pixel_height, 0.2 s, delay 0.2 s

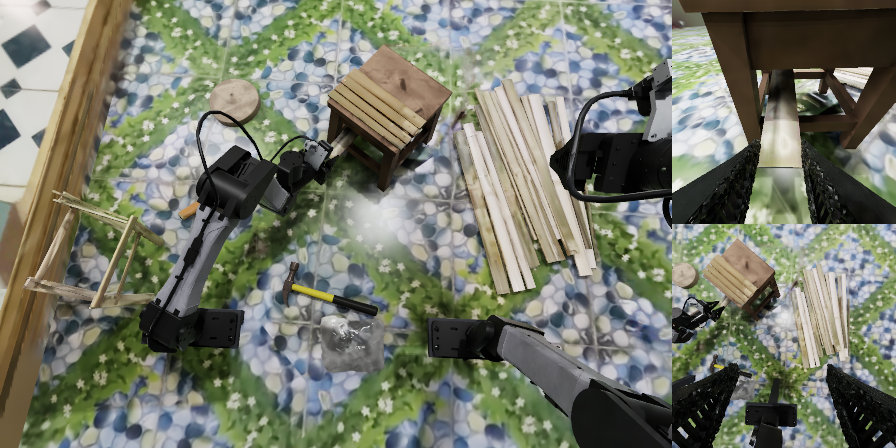R 342 397 178, 1 89 45, 100 0 -2, 94. L -35 855 415, 62 36 70, 74 2 -67, 44. Camera 1005, -2 97 22, 100 2 0

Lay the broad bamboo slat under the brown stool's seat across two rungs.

R592161608 L336152123492499504456
